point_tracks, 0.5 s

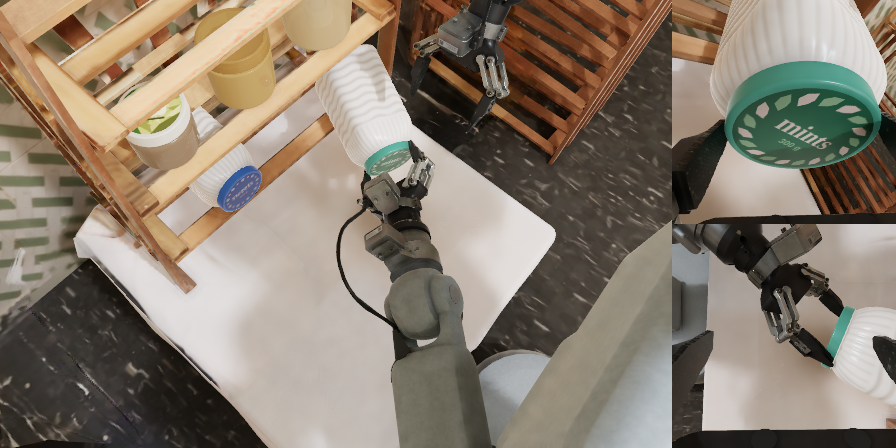R 147 -157 829, -31 76 57, -73 -57 37, 100. L 89 -113 978, -8 -73 67, 76 -48 -43, 88. Camera 1057, 0 -41 -91
0: (476.6, 33.7, 0.760)
1: (473.7, 135.3, 0.807)
2: (406.4, 92.9, 0.851)
10: (400.3, 208.0, 0.898)
11: (415.3, 139.4, 0.955)
12: (363.7, 173.5, 1.001)

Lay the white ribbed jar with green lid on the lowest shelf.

0: (476.9, 33.3, 0.760)
1: (474.3, 134.9, 0.807)
2: (406.7, 92.4, 0.851)
10: (402.5, 203.0, 0.895)
11: (401.8, 141.0, 0.962)
12: (371.6, 165.0, 0.991)
